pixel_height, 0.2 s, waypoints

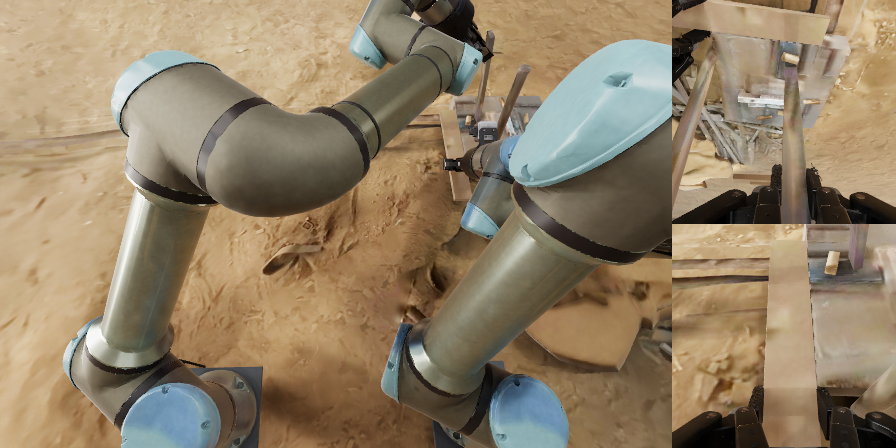R 334 753 495, 0 86 50, 100 -1 1, 45. L 328 518 638, 75 65 11, -14 0 99, 22. Camera 809, 1 92 40, 100 -1 0

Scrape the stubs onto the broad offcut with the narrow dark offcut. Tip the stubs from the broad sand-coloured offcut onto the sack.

R459167055500500500459 L479053294500490502479
